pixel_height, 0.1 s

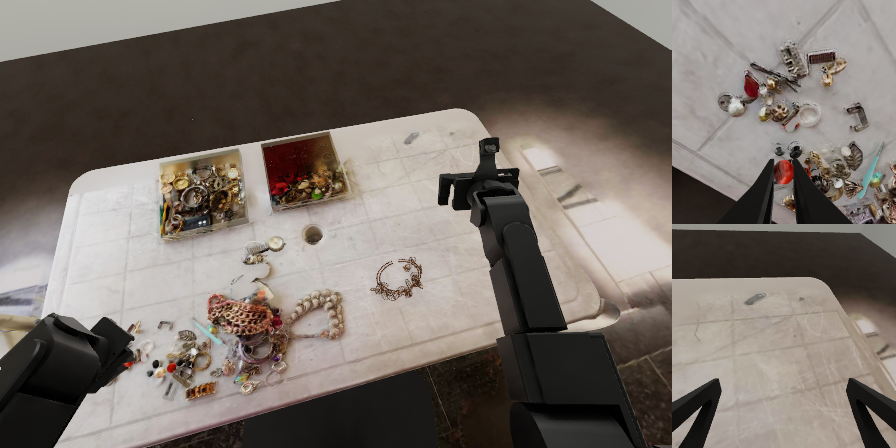R 289 500 405, 7 50 86, 99 -15 0, 99. L -369 591 52, 0 100 0, 51 0 86, 14. Base. Camera 650, 1 87 50, 100 -1 0

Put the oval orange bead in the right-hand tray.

R468177150 L126362060500500500495 B500500500
